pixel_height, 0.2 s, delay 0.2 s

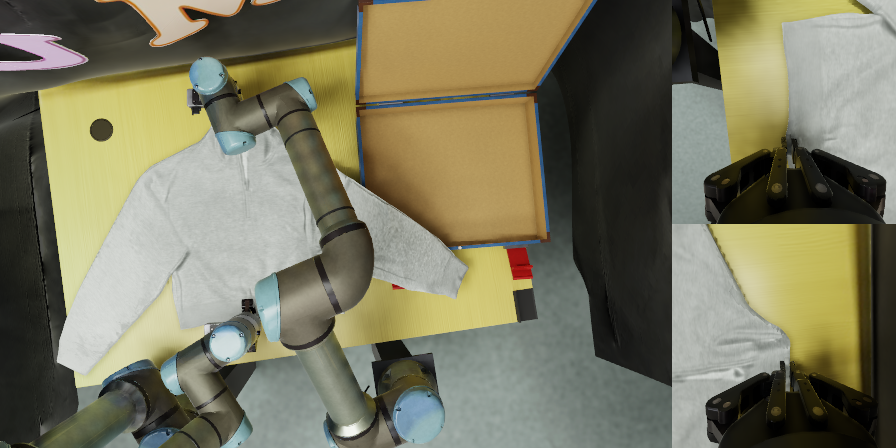R -257 1357 338, 0 100 0, -2 0 100, 9. L -210 1354 -196, 1 100 0, -7 0 100, 10. Camera 1379, 0 100 4, 100 0 0

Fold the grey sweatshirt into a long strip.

R236114052514501503491 L253321027501500500490
